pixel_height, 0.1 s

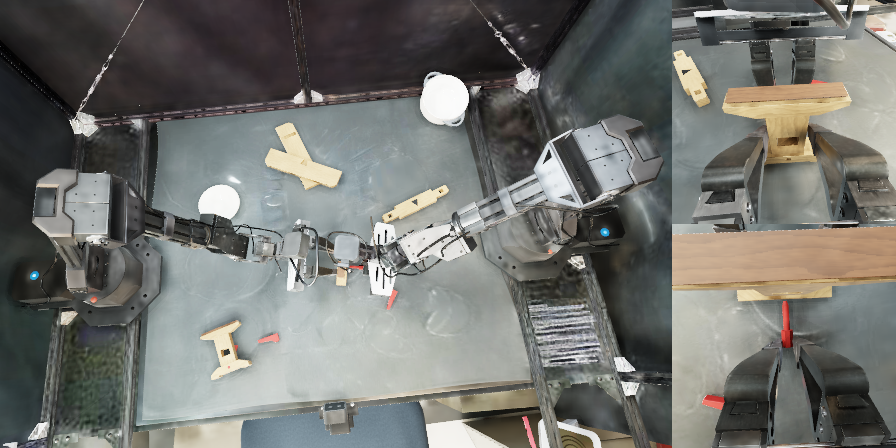R 52 900 196, -36 93 4, 8 0 100, 8. L -7 869 201, 94 34 -8, -8 0 -100, 34. Camera 923, -1 95 31, 100 2 0

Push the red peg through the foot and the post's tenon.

R366268016499500497492 L339262054500500500466
